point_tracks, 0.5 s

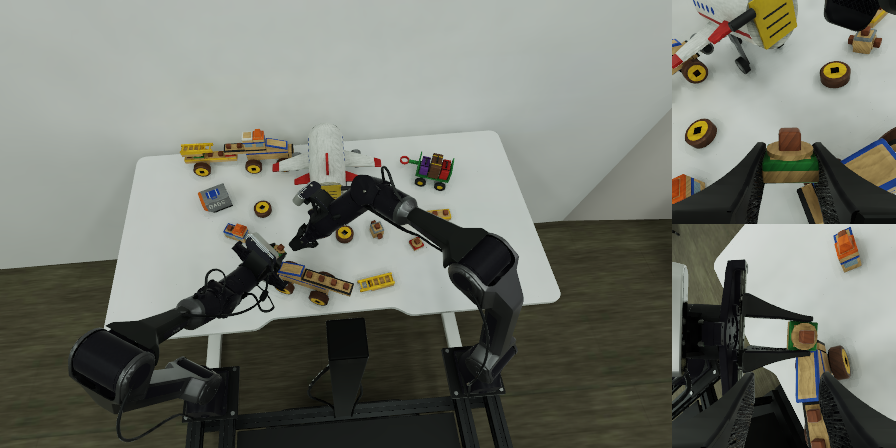R -84 35 902, -68 46 57, 39 -42 82, 43. L -144 69 967, 42 -36 83, 77 63 -11, 31. Camera 1007, -1 -50 -87
0: (335.0, 214.2, 0.834)
1: (292.6, 245.8, 0.876)
2: (305.5, 233.2, 0.928)
10: (247.5, 275.6, 0.867)
11: (284.9, 259.0, 0.964)
12: (269.3, 245.7, 0.970)

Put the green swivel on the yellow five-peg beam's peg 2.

0: (332.2, 213.8, 0.830)
1: (289.0, 245.7, 0.869)
2: (301.7, 232.6, 0.922)
10: (247.6, 278.4, 0.848)
11: (283.0, 251.8, 0.936)
12: (277.4, 245.5, 0.935)
